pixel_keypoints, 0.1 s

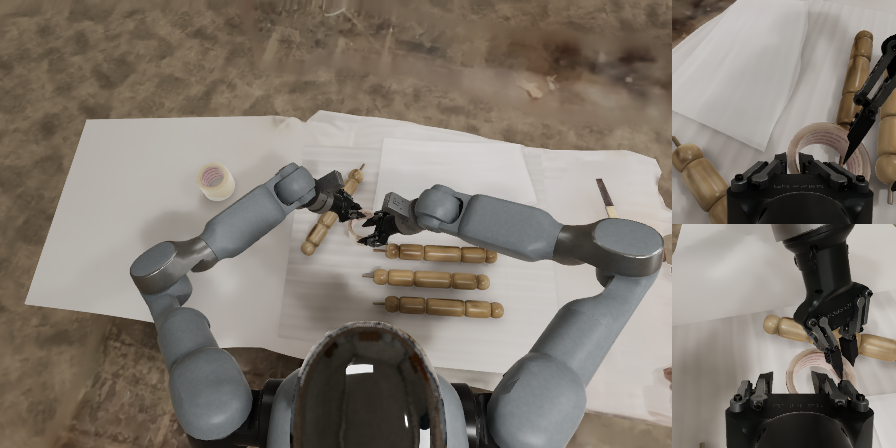R 70 26 1207, -51 19 84, 29 -88 37, 46. L 78 -30 1274, 61 19 77, 24 88 -40, 15. Camera 1277, -6 -40 -91

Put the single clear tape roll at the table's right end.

R549507523521533523527505520 L502470500528488503526479498
